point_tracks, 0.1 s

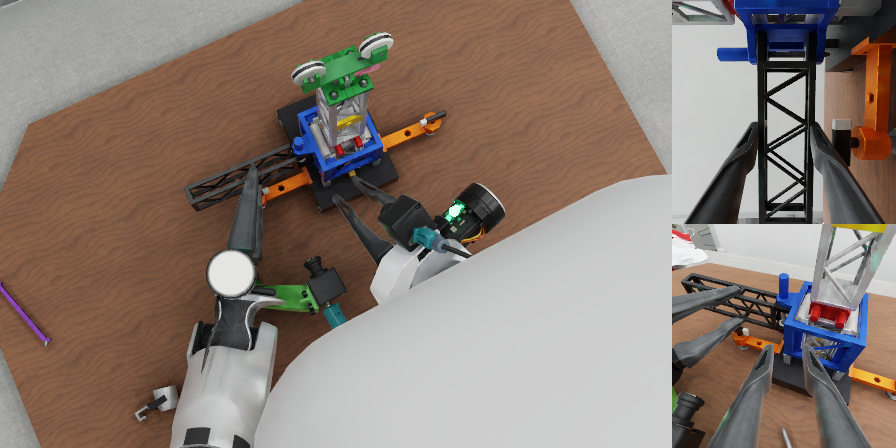R 16 -26 716, -65 -63 42, 73 -68 11, 21. L -72 -32 752, 12 -98 17, -1 17 98, 34. Camera 817, 0 -17 -99
0: (450.5, 283.9, 0.666)
1: (337.8, 209.9, 0.714)
2: (370.9, 179.1, 0.719)
10: (240.6, 317.9, 0.731)
11: (261.0, 195.6, 0.778)
12: (256.1, 183.1, 0.725)

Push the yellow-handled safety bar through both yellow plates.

0: (466.2, 289.7, 0.668)
1: (350.4, 220.5, 0.717)
2: (382.9, 187.8, 0.722)
10: (240.8, 317.9, 0.731)
11: (259.6, 191.9, 0.762)
12: (257.8, 187.3, 0.742)
